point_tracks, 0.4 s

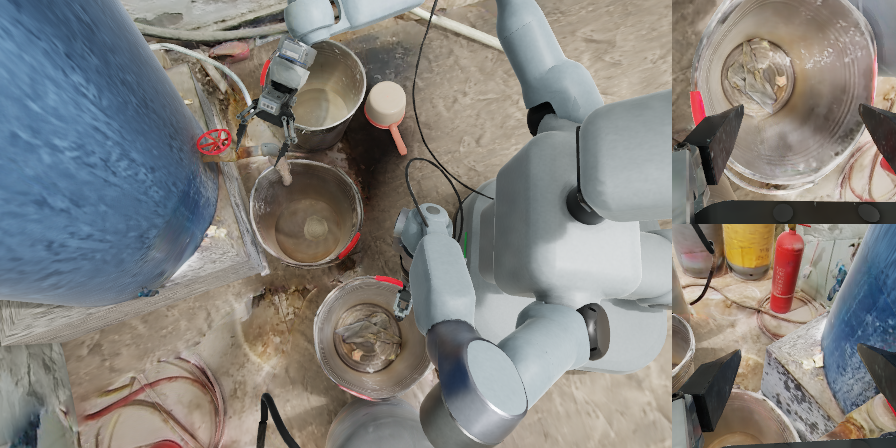R -168 -142 895, -40 87 28, -91 -38 -12, 84. L 166 201 1028, -2 64 77, -41 70 -59, 79. Camera 1516, 0 -24 -97
0: (277.2, 103.3, 0.862)
1: (279.3, 167.0, 0.901)
2: (233.3, 147.2, 0.888)
10: (412.0, 280.3, 0.936)
11: (397.5, 323.7, 0.999)
12: (410.5, 290.6, 1.057)

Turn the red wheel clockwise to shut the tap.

0: (264.0, 86.6, 0.881)
1: (253.5, 148.8, 0.906)
2: (216.6, 121.0, 0.916)
10: (412.0, 280.3, 0.936)
11: (397.4, 323.8, 0.999)
12: (410.5, 290.5, 1.058)
